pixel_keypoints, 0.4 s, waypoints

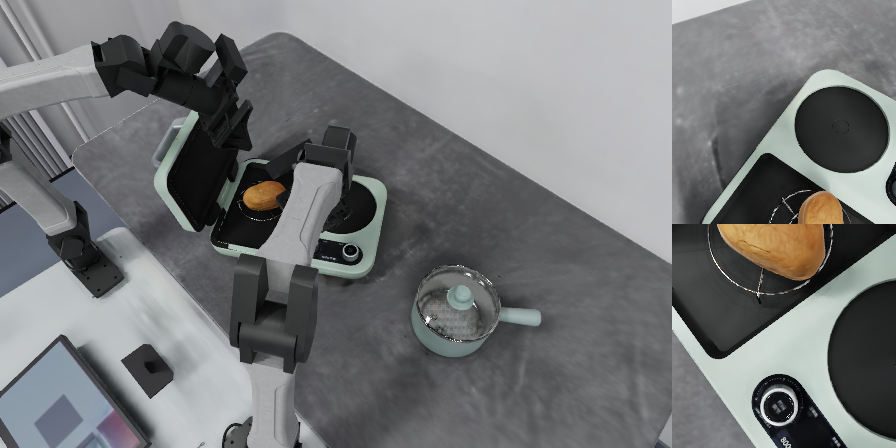R -31 20 925, -26 26 93, 77 -53 36, 55. L -183 -172 917, 67 17 72, 37 77 -53, 70. Camera 918, 0 -56 -83

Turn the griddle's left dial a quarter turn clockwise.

R500490500467532498500499501 L343323479408378475395329480
